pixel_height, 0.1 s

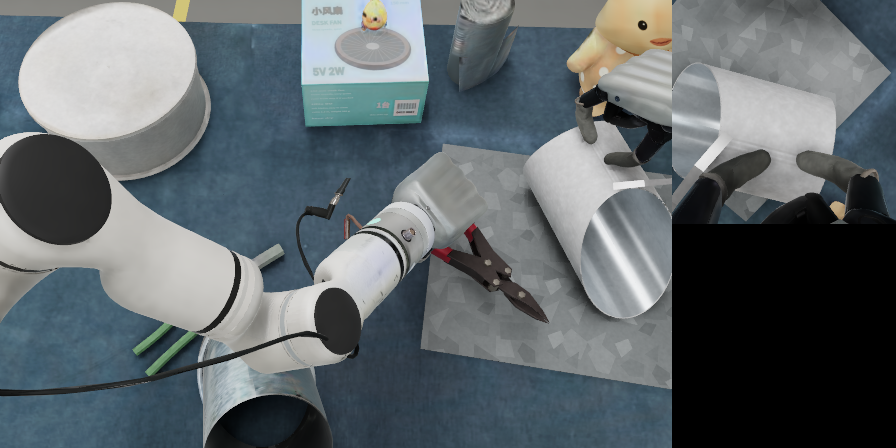R 303 623 386, -18 98 -11, -55 -1 83, 20, tips 11 99 112, 1 121 140, -13 87 93, -29 86 83, -46 85 74. L 107 682 293, -7 100 -4, 69 8 72, 14, tips -14 102 112, 1 122 141, 11 88 85, 26 89 73, 44 91 67. Camera 751, 0 91 42, 100 0 0

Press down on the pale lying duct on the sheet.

R602151125499500499499 L461249053499522500486i500500500
